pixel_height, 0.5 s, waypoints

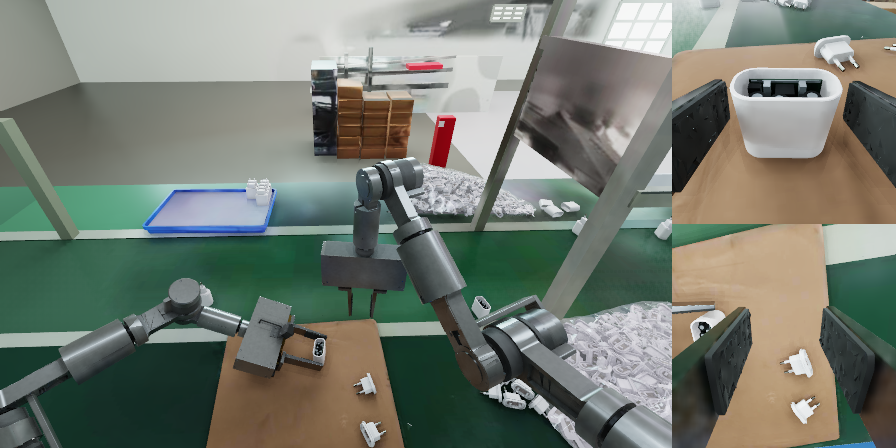R 57 570 470, 1 100 1, 99 -1 -10, 39. L -40 676 434, 94 34 -9, -10 0 -99, 65. Base. Camera 710, 0 58 81, 100 0 0

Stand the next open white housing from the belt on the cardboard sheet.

R361309141500500500499 L310345056500500500501 B500500500
